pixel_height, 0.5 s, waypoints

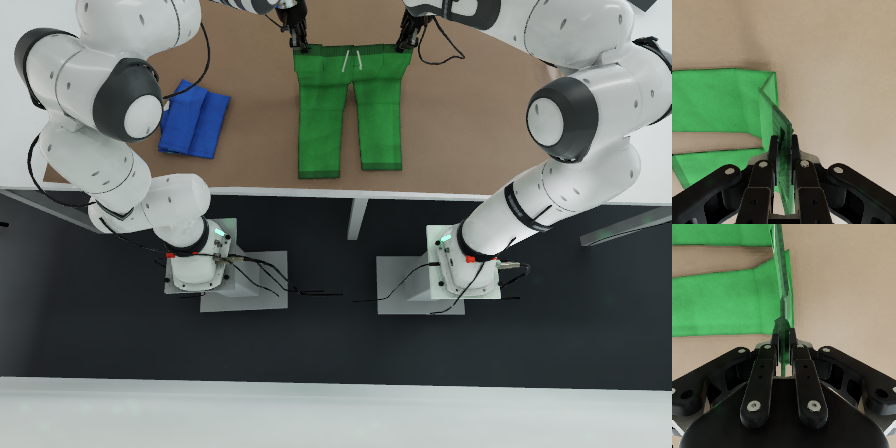R 186 863 748, -23 97 -2, 6 3 100, 13. L -78 870 749, 17 99 -1, 5 0 100, 13. Camera 1055, 1 96 27, 100 -1 0

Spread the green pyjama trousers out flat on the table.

R390040132469496499487 L309038130465496497487
